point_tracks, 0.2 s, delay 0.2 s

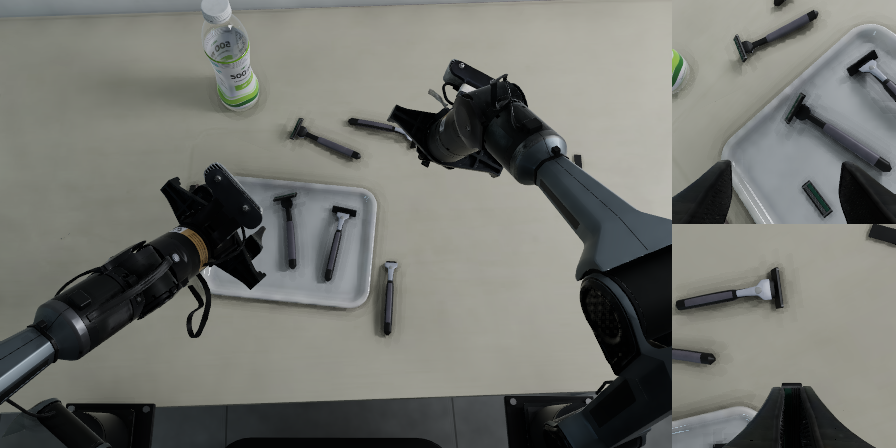R 138 -106 836, -12 5 99, 88 46 8, 10. L -128 -11 772, 30 -30 90, 67 75 3, 61. Camera 863, -1 -36 -93
0: (459.2, 133.6, 0.717)
1: (422.9, 145.7, 0.835)
2: (441.0, 155.5, 0.838)
10: (192.7, 246.5, 0.663)
11: (260.3, 238.8, 0.773)
12: (219.3, 193.1, 0.770)

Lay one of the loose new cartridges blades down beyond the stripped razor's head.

0: (476.2, 129.4, 0.628)
1: (408.3, 152.2, 0.731)
2: (418.1, 164.3, 0.735)
10: (184.5, 264.9, 0.640)
11: (285.2, 235.8, 0.703)
12: (238.0, 202.5, 0.734)
